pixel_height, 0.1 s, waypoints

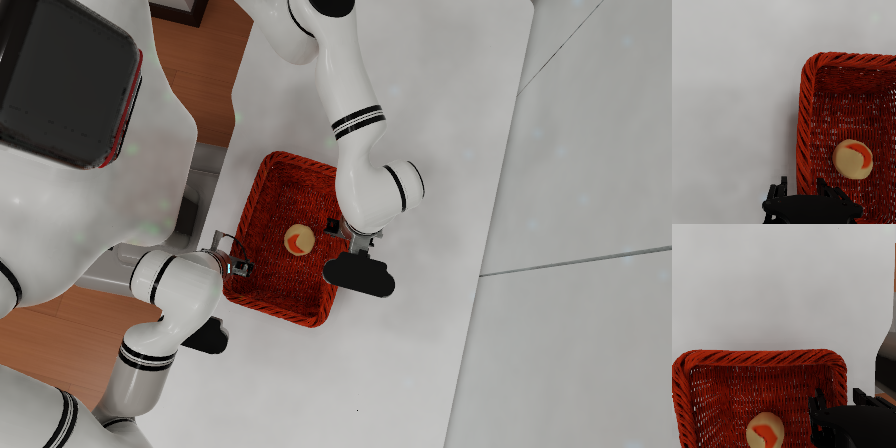R -188 819 66, -3 99 16, -95 -7 29, 43. L 21 819 110, -7 100 3, -95 -7 30, 42. Camera 892, 0 99 16, 100 0 0

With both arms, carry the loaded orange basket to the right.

R232260073500500500457 L347236072499499501458
